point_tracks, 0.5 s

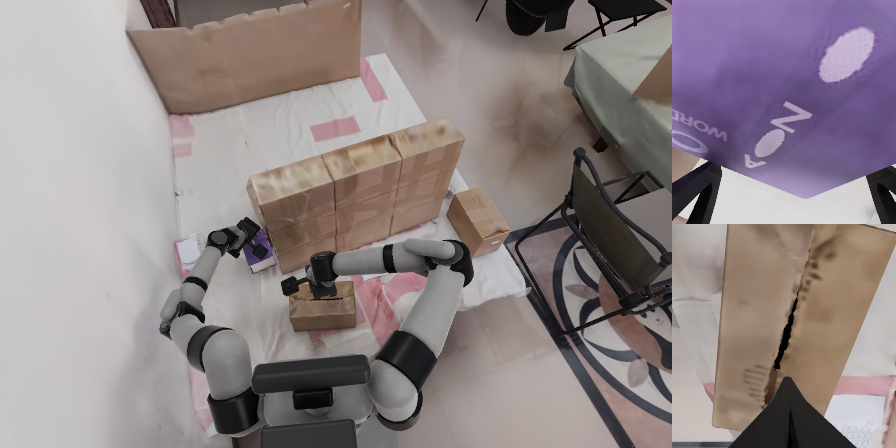R -44 201 1105, -2 56 83, -28 -80 53, 0. L -332 57 1357, -5 17 98, -59 79 -17, 90. Camera 1228, -2 -54 -84
0: (320.7, 273.7, 1.005)
1: (322.0, 294.8, 1.099)
2: (320.3, 288.7, 1.110)
10: (237.8, 234.9, 1.239)
11: (235.1, 251.8, 1.347)
12: (254.1, 227.7, 1.366)

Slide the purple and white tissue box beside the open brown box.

0: (320.7, 273.6, 1.005)
1: (322.1, 294.7, 1.099)
2: (320.3, 288.7, 1.110)
10: (239.1, 243.1, 1.227)
11: (236.0, 263.0, 1.328)
12: (256.8, 239.8, 1.355)
